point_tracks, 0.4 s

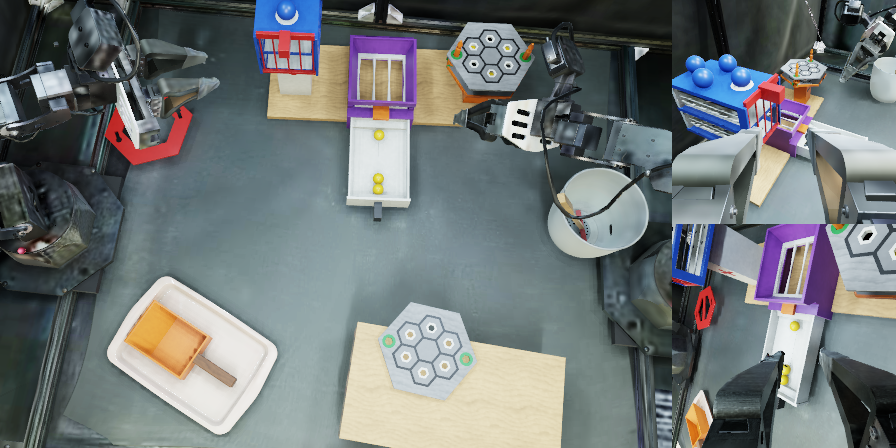R 186 -146 858, -68 -27 68, 71 1 71, 25. L -160 -186 731, 87 -30 39, 42 87 -26, 29. Camera 916, 1 -30 -96
0: (544.8, 135.5, 0.776)
1: (458.5, 118.7, 0.842)
2: (476.0, 122.7, 0.874)
10: (102.6, 91.6, 0.684)
11: (211.4, 86.7, 0.724)
12: (196.6, 53.9, 0.737)

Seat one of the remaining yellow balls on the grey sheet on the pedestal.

0: (487.2, 140.1, 0.760)
1: (416.4, 134.6, 0.853)
2: (442.9, 134.4, 0.874)
10: (102.5, 91.4, 0.684)
11: (211.4, 86.7, 0.724)
12: (196.5, 53.6, 0.737)
